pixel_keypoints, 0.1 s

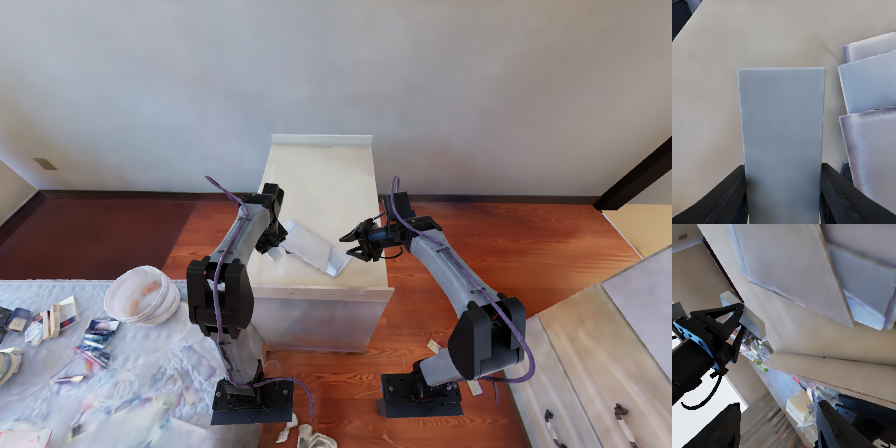R 31 62 728, -80 23 55, 44 85 28, 39. L -219 72 822, -20 48 86, 73 -51 45, 35. Camera 1046, 2 -63 -78

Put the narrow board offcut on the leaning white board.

R548520500505517499516547502 L447505507448529493443535511
